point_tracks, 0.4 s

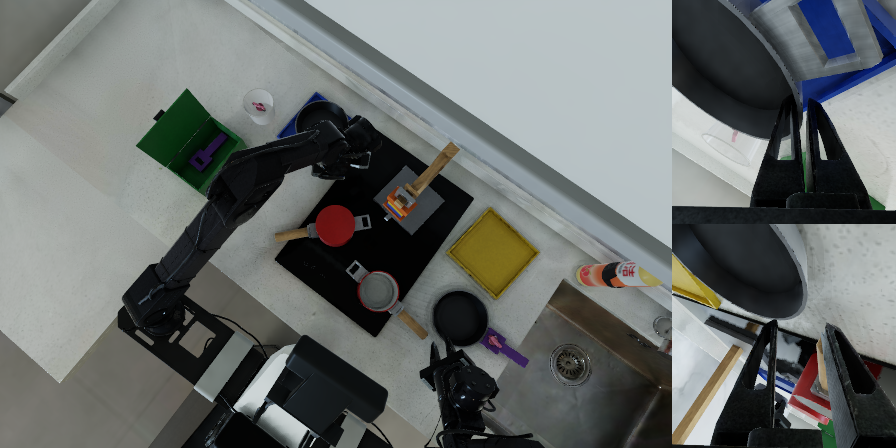R 231 268 809, 7 -46 88, -74 57 36, 26. L -42 -179 880, -23 -30 92, -13 95 28, 3. Camera 900, 0 -17 -99
0: (451.8, 392.3, 0.703)
1: (449.5, 340.4, 0.800)
2: (431.8, 349.8, 0.817)
10: (329.0, 156.3, 0.769)
11: (317.8, 154.5, 0.883)
12: (318.9, 144.8, 0.877)

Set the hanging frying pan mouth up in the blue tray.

0: (451.8, 392.3, 0.703)
1: (449.4, 340.4, 0.800)
2: (431.9, 349.7, 0.817)
10: (329.1, 155.5, 0.770)
11: (317.5, 152.8, 0.884)
12: (318.6, 144.5, 0.878)
